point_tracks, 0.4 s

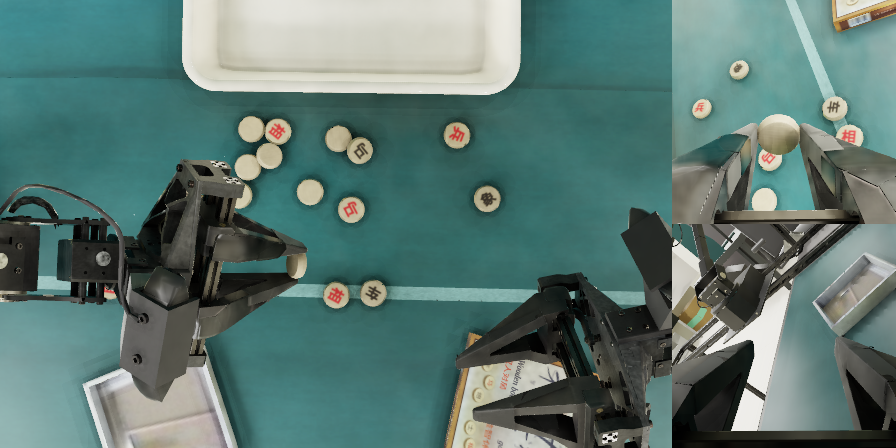R 113 119 718, -98 20 1, -12 -66 74, 44. L -37 32 740, 88 5 47, -24 90 36, 21. Camera 863, -1 -5 -100
0: (642.0, 351.4, 0.716)
1: (495.8, 416.6, 0.694)
2: (475.6, 349.9, 0.742)
10: (137.1, 260.0, 0.684)
11: (282.4, 288.1, 0.748)
12: (294.2, 241.0, 0.733)

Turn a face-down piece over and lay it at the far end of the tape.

0: (571.5, 308.1, 0.715)
1: (413.7, 339.6, 0.693)
2: (410.0, 276.1, 0.741)
10: (170.2, 296.4, 0.712)
11: (329.0, 314.8, 0.729)
12: (331.4, 286.0, 0.710)
